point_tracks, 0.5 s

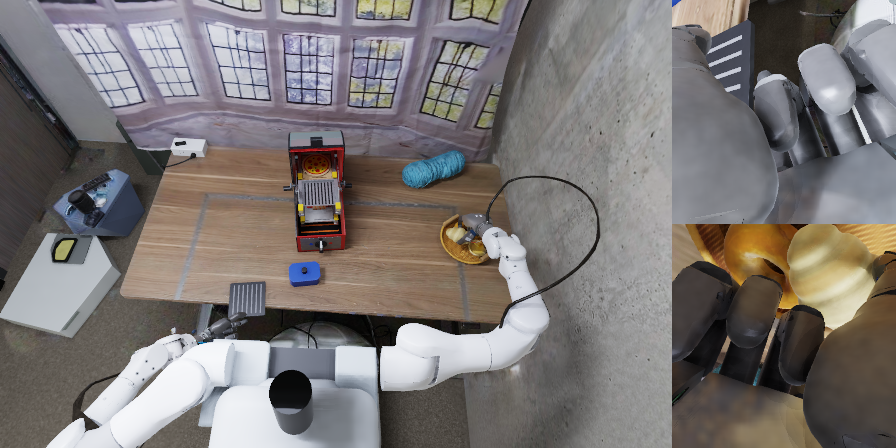R 472 43 1475, -3 51 86, -26 83 -50, 51, tips -50 -135 238, -48 -200 239, -15 -137 142, 7 -135 145, 23 -142 130. L -311 323 1329, 87 -33 36, -10 60 80, 44, tips -40 138 232, -40 194 233, -12 139 145, 10 140 147, 28 145 133. Camera 1350, 2 -52 -86
0: (471.3, 219.0, 1.372)
1: (461.9, 227.6, 1.493)
2: (460.0, 243.5, 1.457)
3: (-0.050, -0.135, 0.238)
4: (-0.048, -0.200, 0.239)
5: (-0.015, -0.137, 0.142)
6: (0.007, -0.135, 0.145)
7: (0.023, -0.142, 0.130)
10: (209.7, 334.4, 1.286)
11: (245.4, 322.8, 1.355)
12: (243.8, 315.3, 1.304)
13: (-0.040, 0.138, 0.232)
14: (-0.040, 0.194, 0.233)
15: (-0.012, 0.139, 0.145)
16: (0.010, 0.140, 0.147)
17: (0.028, 0.145, 0.133)

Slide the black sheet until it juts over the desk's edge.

0: (468.9, 223.8, 1.396)
1: (459.4, 236.9, 1.506)
2: (458.7, 242.9, 1.492)
10: (211.9, 335.6, 1.307)
11: (247.0, 323.8, 1.371)
12: (245.5, 317.4, 1.326)
13: (-0.039, 0.141, 0.231)
14: (-0.038, 0.189, 0.233)
